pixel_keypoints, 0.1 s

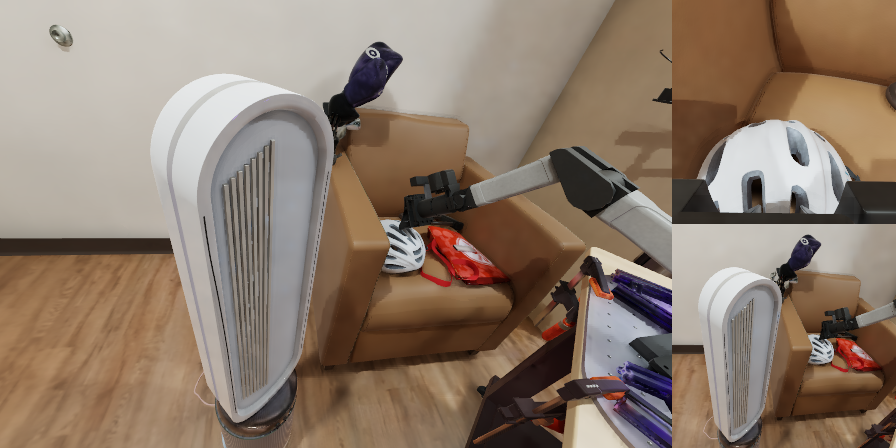R 237 9 914, -49 13 86, 86 -10 51, 33. Camera 411, 15 -80 -58

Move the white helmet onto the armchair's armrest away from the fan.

R595503509561512504574509510
